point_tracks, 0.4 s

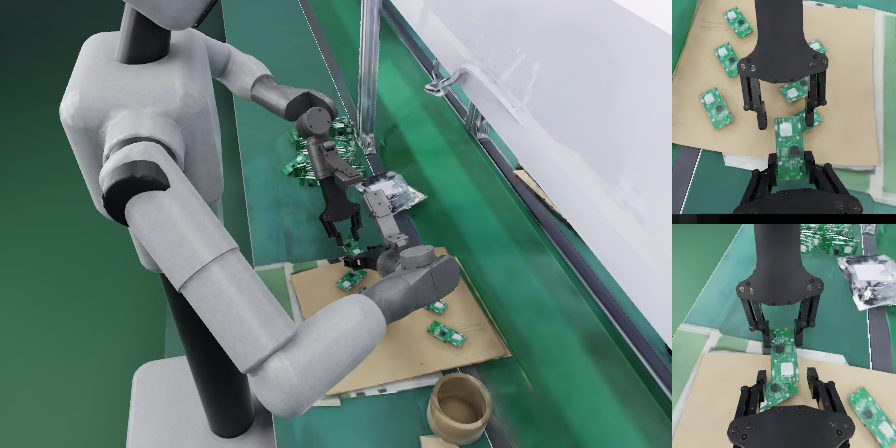R 51 63 1109, -36 -6 93, 90 -30 32, 47. L 25 31 1142, 29 95 9, -90 30 -33, 31. Camera 869, 0 -74 -67
0: (385.4, 261.7, 0.997)
1: (345.7, 259.4, 1.098)
2: (374.2, 249.2, 1.120)
10: (331.6, 185.1, 1.132)
11: (337.1, 242.1, 1.134)
12: (358.0, 234.8, 1.151)

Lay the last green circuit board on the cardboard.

0: (380.6, 256.9, 1.007)
1: (341.4, 255.0, 1.107)
2: (369.8, 245.0, 1.129)
10: (331.6, 185.1, 1.132)
11: (339.4, 241.3, 1.136)
12: (355.7, 235.6, 1.149)
